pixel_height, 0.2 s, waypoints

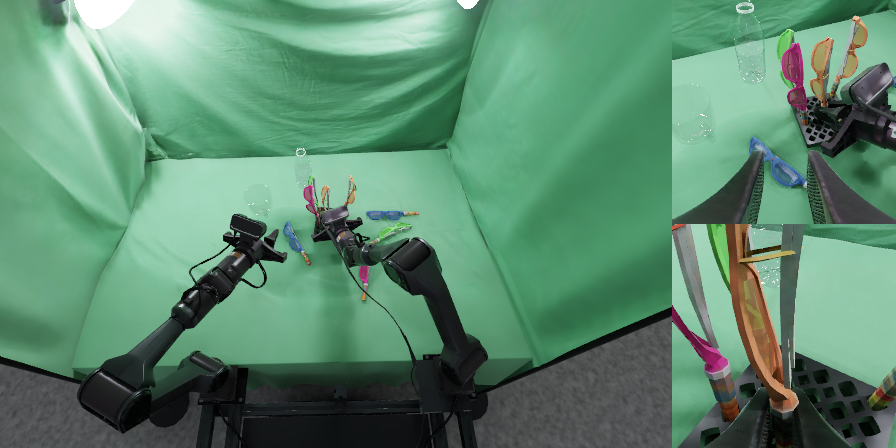R -36 991 638, -35 44 83, 92 0 39, 7. L -183 801 475, 33 47 82, 93 0 -38, 28. Camera 1026, -1 85 53, 100 2 0

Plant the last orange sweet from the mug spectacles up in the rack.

R330219034500499500493 L269233226500500500501
